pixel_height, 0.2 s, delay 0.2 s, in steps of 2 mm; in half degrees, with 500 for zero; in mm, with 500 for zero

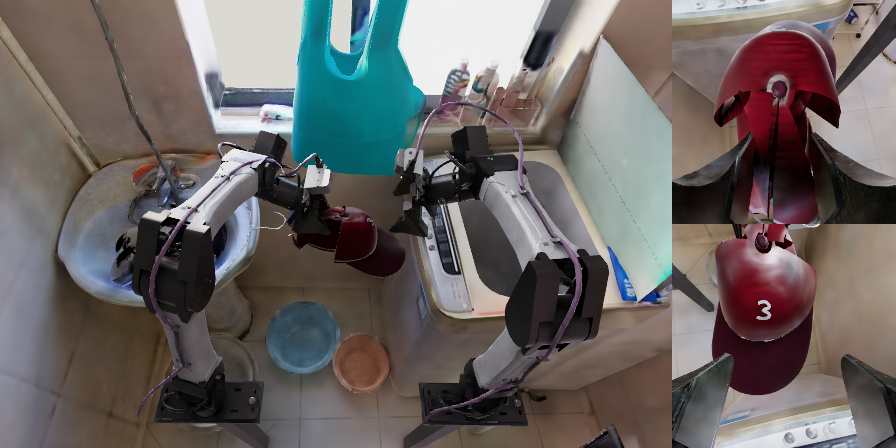R 137 669 503, -84 51 16, 14 -8 99, 87. L -8 708 500, 89 44 -9, -11 1 -99, 43. Camera 1664, 1 82 57, 100 -1 0

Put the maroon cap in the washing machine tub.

R395217495490498502499 L329223477497501499457
